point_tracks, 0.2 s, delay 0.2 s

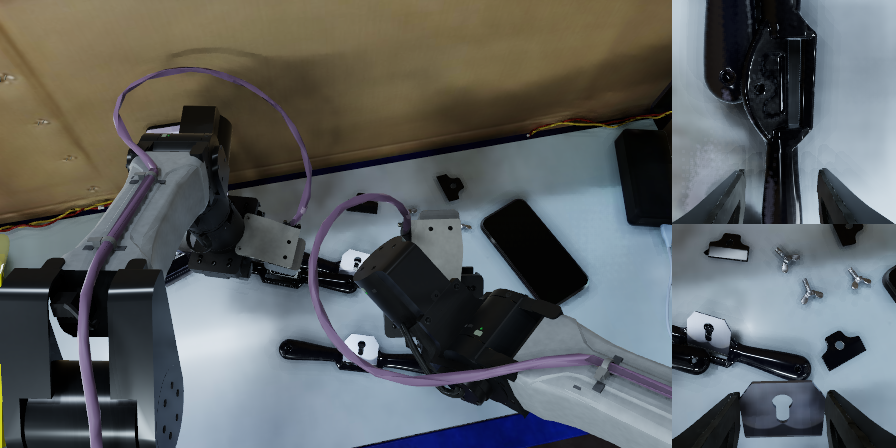R 100 69 670, -1 -19 98, 100 -3 0, 43. L -121 49 759, 17 44 88, -19 89 -41, 37. Camera 739, 0 -42 -91
0: (439.6, 318.2, 0.552)
1: (393.9, 283.5, 0.670)
2: (447.1, 281.8, 0.670)
10: (213.8, 220.2, 0.653)
11: (240.3, 280.2, 0.747)
12: (251.1, 241.1, 0.771)

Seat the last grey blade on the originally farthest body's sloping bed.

0: (439.6, 318.3, 0.552)
1: (395.8, 283.6, 0.670)
2: (445.2, 282.0, 0.670)
10: (217.2, 225.7, 0.665)
11: (243.3, 283.6, 0.760)
12: (253.6, 245.8, 0.783)
